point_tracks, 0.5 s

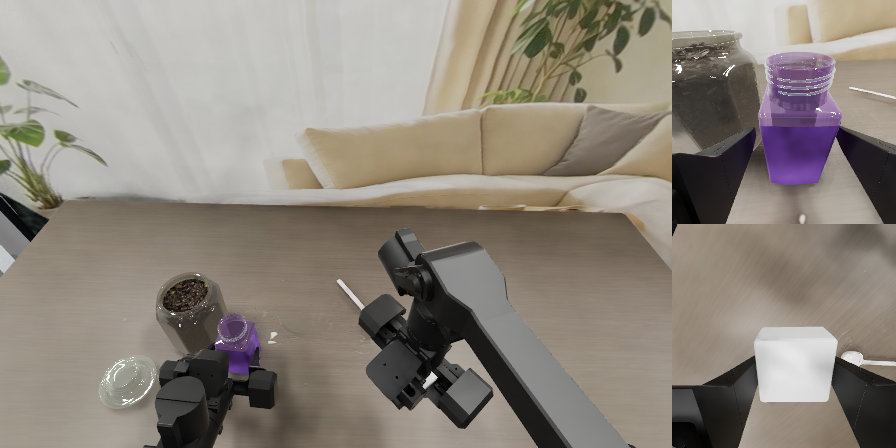R 111 222 528, -2 72 70, -64 -55 54, 54. L -182 229 644, 9 -43 90, 99 8 -6, 76. Camera 686, 2 -72 -70
0: (428.1, 334.5, 0.445)
1: (431.4, 395.6, 0.508)
2: (393.6, 356.7, 0.548)
10: (206.8, 412.1, 0.537)
11: (260.6, 354.4, 0.641)
12: (208.3, 349.0, 0.647)

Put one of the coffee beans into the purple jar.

0: (428.2, 334.6, 0.445)
1: (420.3, 384.2, 0.520)
2: (403.6, 367.0, 0.537)
10: (170.2, 341.2, 0.464)
11: (234.6, 323.9, 0.583)
12: (176.1, 322.7, 0.585)
